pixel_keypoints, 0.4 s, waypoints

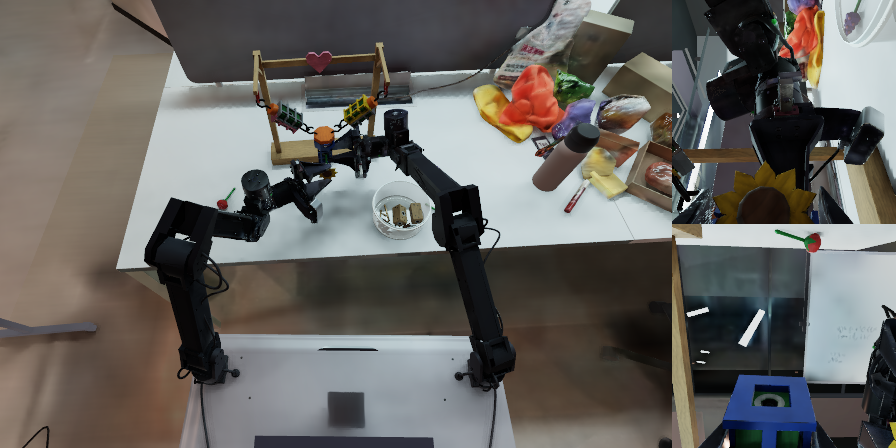R -12 -191 939, -99 13 4, 9 86 -50, 38. L -25 -125 881, 88 -42 24, 1 52 85, 51. Camera 865, -1 -48 -87

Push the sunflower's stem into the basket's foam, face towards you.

R540385500496390490495399510 L446453505490437501489413509
